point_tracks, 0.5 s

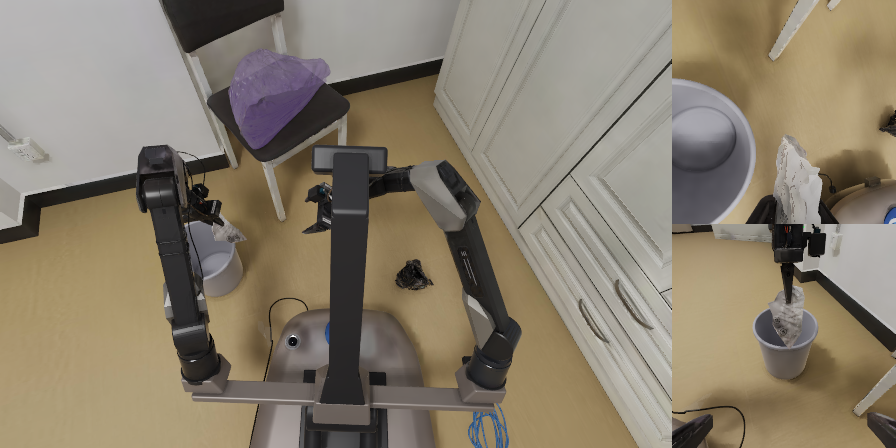R -77 -24 996, -71 31 63, 4 -88 48, 95. L -347 0 1075, 35 46 82, 94 -13 -33, 17. Camera 1347, 0 -49 -87
0: (339.0, 199.4, 0.920)
1: (305.7, 233.9, 0.969)
2: (309.1, 197.3, 1.024)
10: (189.9, 203.4, 0.977)
11: (222.9, 223.1, 1.069)
12: (212.4, 224.7, 1.081)

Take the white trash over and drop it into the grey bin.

0: (339.3, 199.6, 0.921)
1: (306.2, 234.2, 0.970)
2: (309.5, 197.4, 1.025)
10: (173.5, 207.8, 1.002)
11: (198.7, 228.1, 1.103)
12: (192.6, 228.4, 1.107)
